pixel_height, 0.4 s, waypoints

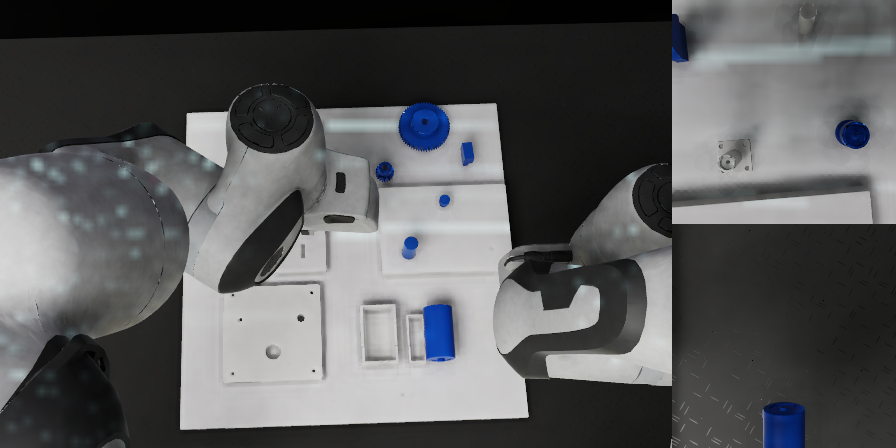R 271 948 255, 0 100 2, 100 0 2, 13. L -55 949 325, -1 100 1, 100 1 -5, 32. Camera 1006, 0 95 33, 100 0 0

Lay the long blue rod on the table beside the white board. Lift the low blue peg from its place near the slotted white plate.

R582285026498497500493 L287225058500499500499
